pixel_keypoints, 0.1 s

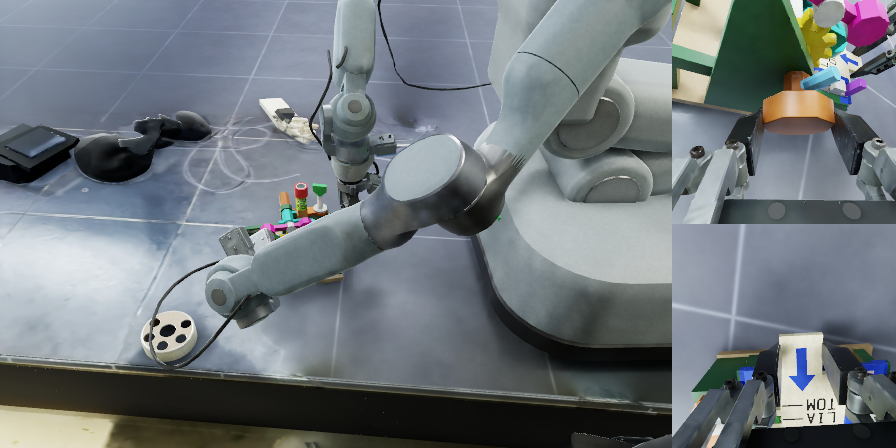R 29 16 1212, -1 76 65, 18 64 -75, 31. L -80 80 1084, 22 -5 98, 84 -50 -21, 48. Camera 873, 0 -76 -65

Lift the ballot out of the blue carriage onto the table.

R521446502518500500522519505 L442570500473547501448569500
